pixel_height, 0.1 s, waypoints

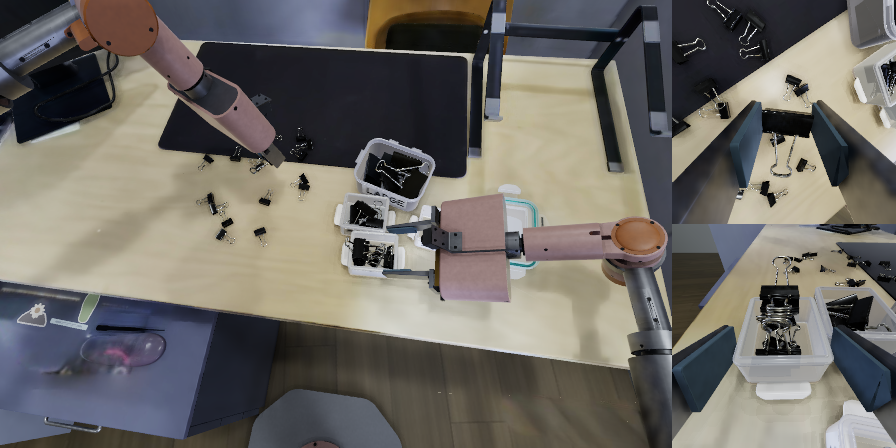R 56 524 181, -89 44 12, 13 -1 99, 64. L -140 479 338, 32 95 1, 72 -24 -66, 33. Camera 569, -6 91 40, 100 6 0

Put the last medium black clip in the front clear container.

R395252043499500499494 L276161092494482501493
